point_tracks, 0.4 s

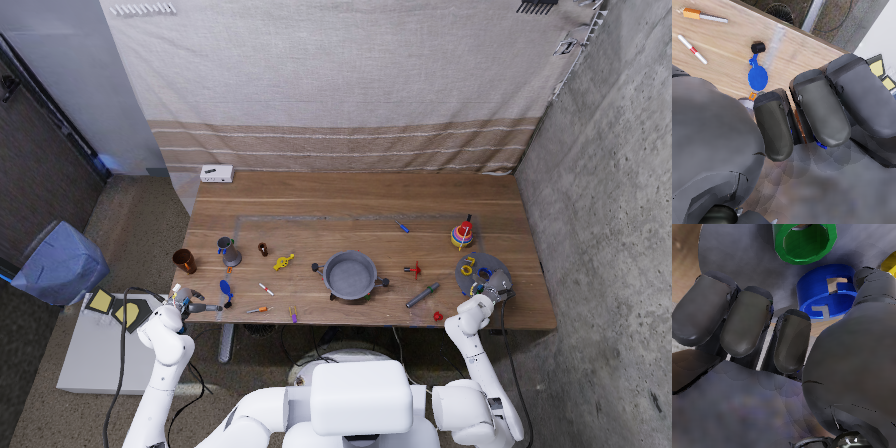R 549 195 1423, -5 4 100, -99 13 -5, 51, tips -54 -135 234, -54 -196 235, -22 -142 136, 2 -144 130, 17 -149 127. L -402 268 1221, 47 55 69, -76 -14 63, 91, tips -85 118 213, -88 225 213, -40 150 120, -16 154 117, 1 158 112. Camera 1402, -2 -54 -84
0: (499.7, 279.9, 1.303)
1: (493.6, 275.4, 1.425)
2: (475.2, 277.9, 1.421)
3: (-0.054, -0.135, 0.234)
4: (-0.054, -0.196, 0.235)
5: (-0.022, -0.142, 0.136)
6: (0.002, -0.144, 0.130)
7: (0.017, -0.149, 0.127)
10: (181.4, 291.9, 1.139)
11: (200.2, 303.5, 1.257)
12: (219.5, 313.3, 1.186)
13: (-0.085, 0.118, 0.213)
14: (-0.088, 0.225, 0.213)
15: (-0.040, 0.150, 0.120)
16: (-0.016, 0.154, 0.117)
17: (0.001, 0.158, 0.112)

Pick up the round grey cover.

0: (485.5, 279.0, 1.301)
1: (472.7, 275.5, 1.421)
2: (466.8, 276.9, 1.419)
10: (181.3, 291.9, 1.139)
11: (200.0, 303.4, 1.257)
12: (219.6, 313.4, 1.185)
13: (-0.085, 0.119, 0.213)
14: (-0.087, 0.224, 0.213)
